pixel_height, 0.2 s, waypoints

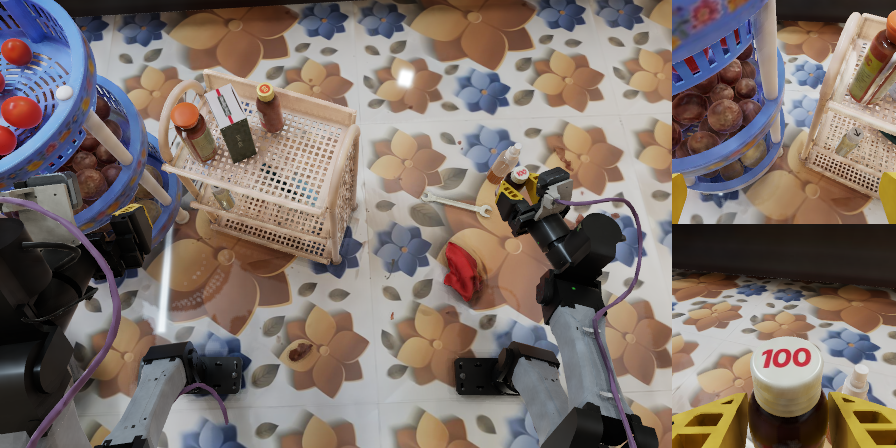R 322 777 351, -35 18 92, 93 0 36, 36. L -309 562 207, -9 56 83, 99 -2 13, 93. Camera 987, 0 94 33, 100 0 0

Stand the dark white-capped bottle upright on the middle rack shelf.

R484202216483498503495 L093217424500500500501
